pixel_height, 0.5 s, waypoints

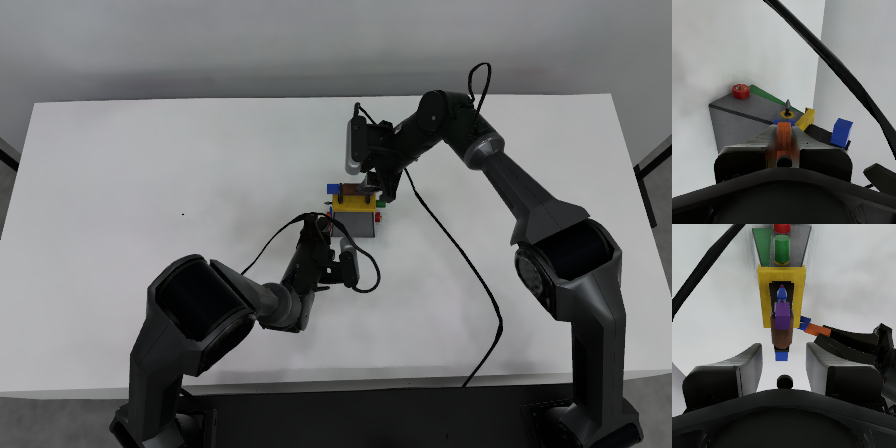R 33 760 398, -49 87 -1, -1 -1 -100, 36. L -38 840 338, 23 49 84, -2 -86 50, 11. Camera 954, -2 93 38, 100 2 0

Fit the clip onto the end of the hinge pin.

R359180187500497501501 L325226114500500500489
